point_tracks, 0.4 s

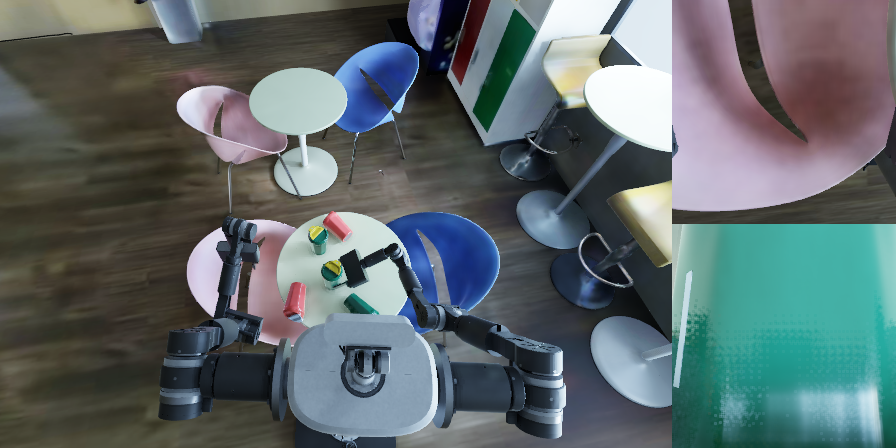R -9 232 1517, -85 46 27, 28 82 -51, 72. L -366 163 1421, -3 56 83, 100 5 0, 80. Camera 1456, 0 -53 -85
0: (358.3, 266.6, 1.485)
1: (330.9, 269.2, 1.540)
2: (336.9, 288.5, 1.494)
10: (238.0, 249.7, 1.322)
11: (256.4, 265.6, 1.421)
12: (231.2, 264.3, 1.421)

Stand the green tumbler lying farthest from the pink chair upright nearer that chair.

0: (358.6, 266.5, 1.487)
1: (332.5, 273.1, 1.532)
2: (335.8, 283.9, 1.507)
10: (237.9, 249.7, 1.322)
11: (256.4, 265.6, 1.421)
12: (231.2, 264.3, 1.421)
